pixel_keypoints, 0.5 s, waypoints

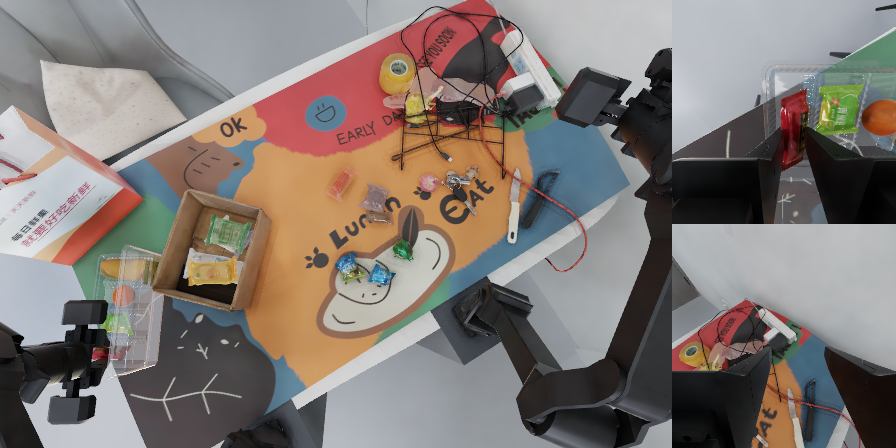R 393 -170 495, 29 -59 76, 93 36 -8, 49. L -416 234 659, 0 22 98, -1 -98 22, 17. Camera 751, 0 -22 -98

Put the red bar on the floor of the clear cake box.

R820367500760301500814328500 L235704546282677537280704539
